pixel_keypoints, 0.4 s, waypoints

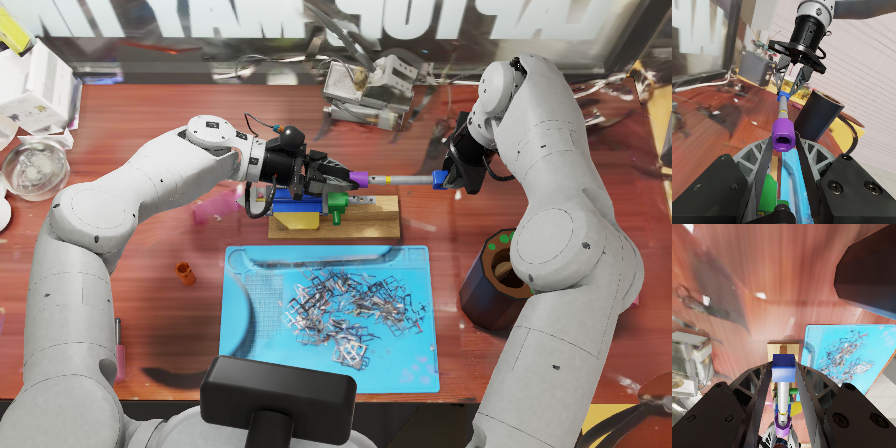R 193 -79 1096, -27 41 87, 1 90 -43, 26. L 30 -78 1095, 97 19 18, 1 67 -75, 28. Camera 1121, 0 -42 -91

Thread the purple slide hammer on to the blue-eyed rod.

R640381500608426495609441505 L455415500521440510520430491
